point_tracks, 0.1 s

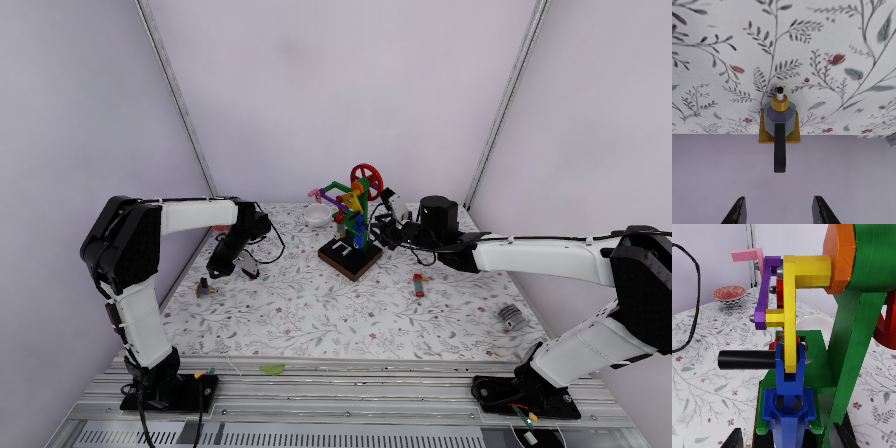R 106 -2 672, -70 -22 68, 68 -48 55, 46. L -356 140 718, -60 63 50, 2 63 -78, 36. Camera 666, -2 -77 -64
0: (413.6, 233.8, 0.590)
1: (366.7, 229.0, 0.654)
2: (380.9, 217.6, 0.690)
10: (231.5, 247.5, 0.658)
11: (212.7, 278.6, 0.696)
12: (219.5, 263.9, 0.739)

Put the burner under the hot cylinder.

0: (413.5, 233.8, 0.591)
1: (366.5, 229.1, 0.654)
2: (381.0, 217.6, 0.691)
10: (228.3, 248.5, 0.649)
11: (208.0, 279.2, 0.686)
12: (215.2, 264.3, 0.729)
